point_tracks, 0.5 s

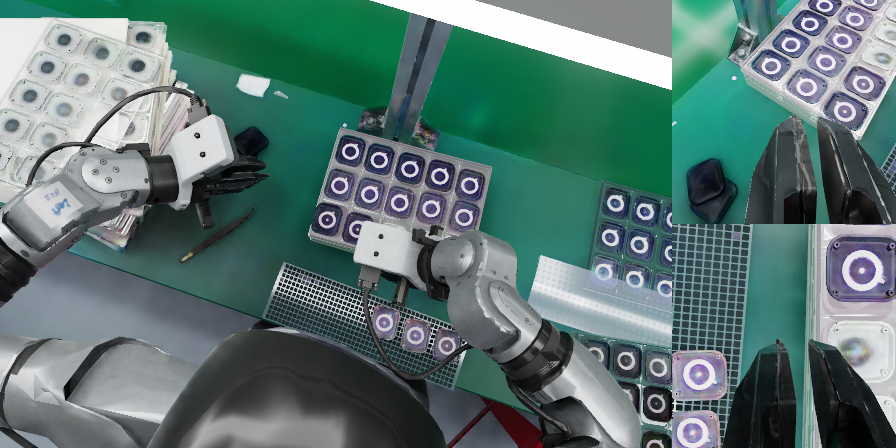R 64 53 659, -44 8 90, 26 -94 21, 11. L -89 -60 588, 78 -13 61, 32 93 -21, 8. Camera 720, 0 -22 -98
0: (444.4, 264.6, 0.551)
1: (383.1, 276.7, 0.656)
2: (388.9, 253.6, 0.662)
10: (154.0, 180.1, 0.515)
11: (261.6, 182.6, 0.586)
12: (254.8, 160.9, 0.591)

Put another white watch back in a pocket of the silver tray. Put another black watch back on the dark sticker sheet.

0: (443.1, 253.9, 0.549)
1: (381.1, 267.0, 0.653)
2: (386.8, 244.7, 0.659)
10: (124.1, 171.3, 0.499)
11: (235.1, 169.7, 0.575)
12: (226.9, 149.6, 0.580)
